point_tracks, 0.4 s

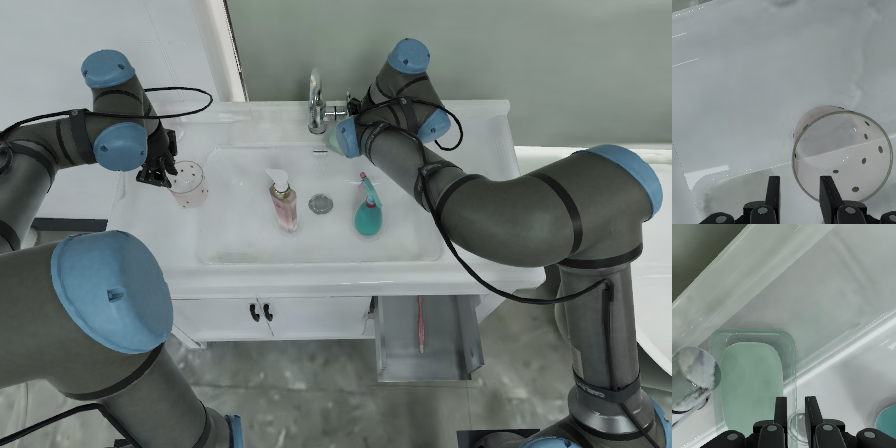R 65 -230 1166, -24 30 92, 78 62 0, 15. L -369 -104 1007, -1 46 89, 24 -86 45, 29. Camera 972, 1 -46 -89
0: (376.7, 108.6, 1.056)
1: (356.1, 129.4, 1.166)
2: (366.8, 138.0, 1.166)
10: (149.5, 143.3, 0.900)
11: (173.0, 167.9, 1.018)
12: (164.0, 186.2, 0.996)

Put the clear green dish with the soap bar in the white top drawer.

0: (374.8, 112.0, 1.067)
1: (354.6, 132.3, 1.177)
2: (365.4, 140.9, 1.177)
10: (149.4, 143.3, 0.901)
11: (172.9, 167.9, 1.018)
12: (163.9, 186.2, 0.996)
